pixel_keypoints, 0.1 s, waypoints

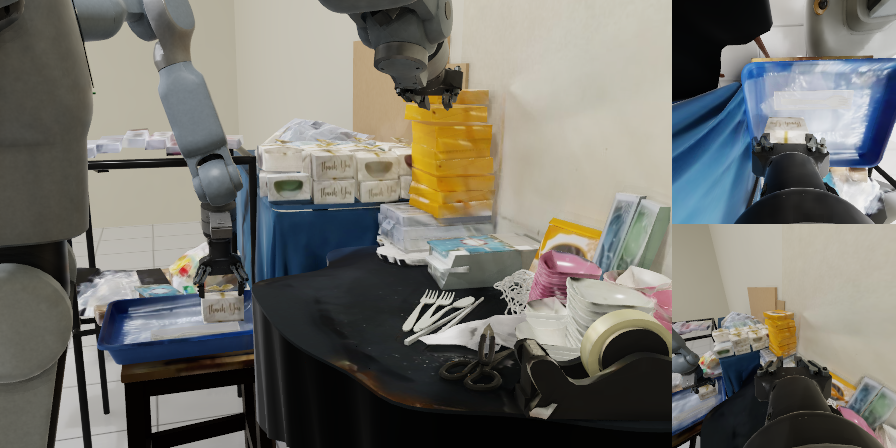R 156 -180 942, 28 16 95, 95 6 -29, 25. L -261 179 1403, -5 90 43, -97 5 -23, 75. Camera 379, 0 -97 -24

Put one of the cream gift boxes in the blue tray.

R590280500585325501618325499 L385546499359618497412612501
